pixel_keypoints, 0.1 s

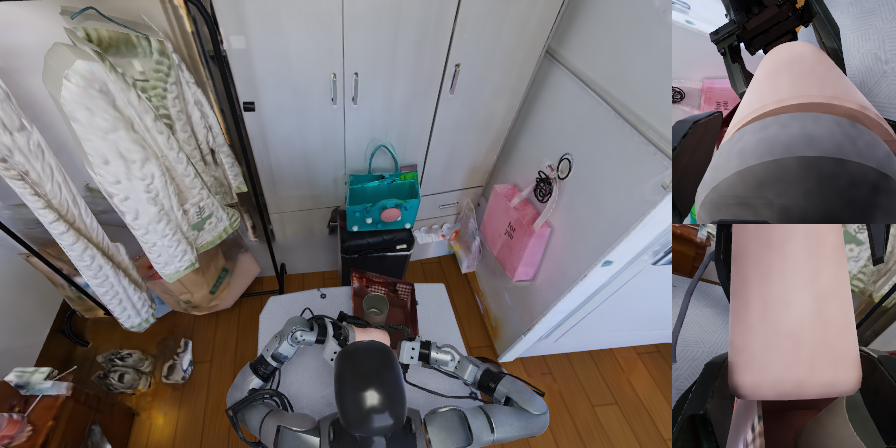R 107 300 905, -93 -11 35, 18 -96 19, 62. L 62 287 877, 88 26 40, -39 88 29, 81. Camera 1063, -1 -63 -77

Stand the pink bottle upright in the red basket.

R589690500539696501544652499 L484663502519695500534651502
